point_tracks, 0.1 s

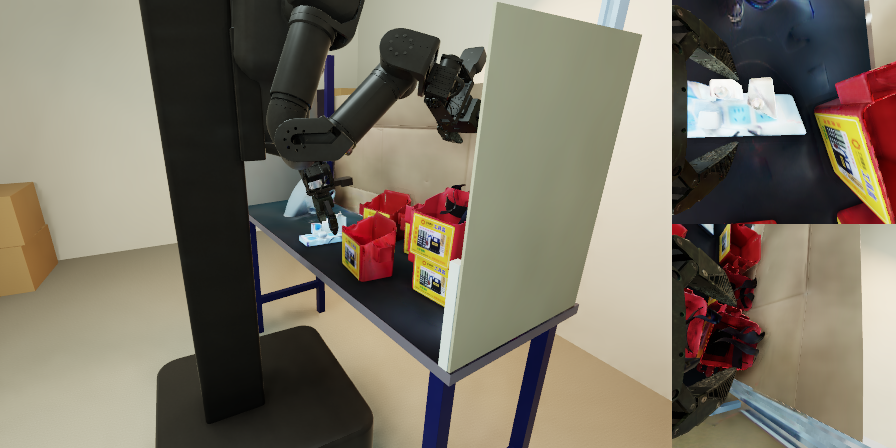R 359 -185 860, 61 35 71, 68 23 -69, 95. L -19 46 1339, 21 91 36, 37 27 -89, 95. Camera 489, 0 -95 -32
0: (465.6, 121.2, 0.775)
1: (460.6, 146.9, 0.900)
2: (506.0, 150.9, 0.821)
10: (324.1, 206.9, 1.296)
11: (336.5, 240.7, 1.288)
12: (325.9, 231.7, 1.390)

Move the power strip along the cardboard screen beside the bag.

10: (324.4, 208.7, 1.298)
11: (336.8, 242.4, 1.290)
12: (326.2, 233.4, 1.393)
